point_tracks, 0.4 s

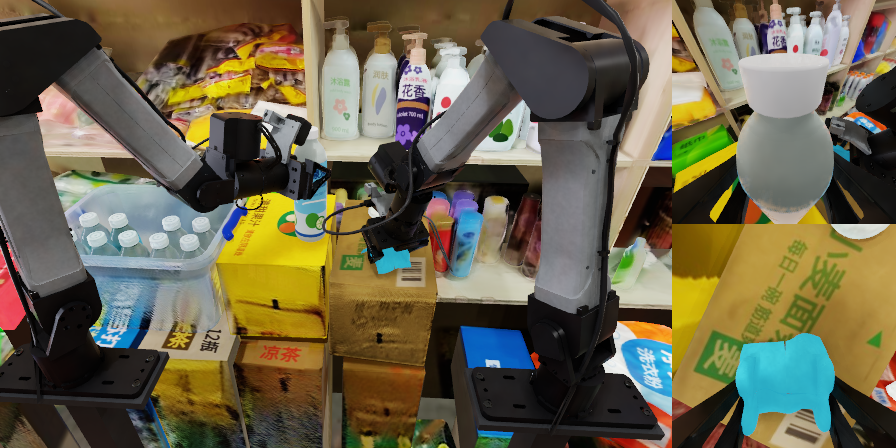R 101 58 791, -14 58 80, 93 -20 31, 66. L -44 -102 739, 63 -21 75, 77 34 -54, 61. Camera 683, 0 -84 -54
0: (403.4, 217.1, 0.695)
1: (367.1, 258.1, 0.778)
2: (405.6, 248.5, 0.804)
10: (263.0, 176.6, 0.649)
11: (328.8, 174.9, 0.717)
12: (296.9, 163.3, 0.761)

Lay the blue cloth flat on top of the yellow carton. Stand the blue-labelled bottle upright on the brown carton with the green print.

0: (405.8, 185.7, 0.664)
1: (368.7, 230.8, 0.748)
2: (405.9, 222.4, 0.773)
10: (258.1, 154.2, 0.624)
11: (318.0, 154.1, 0.704)
12: (301.5, 148.5, 0.726)
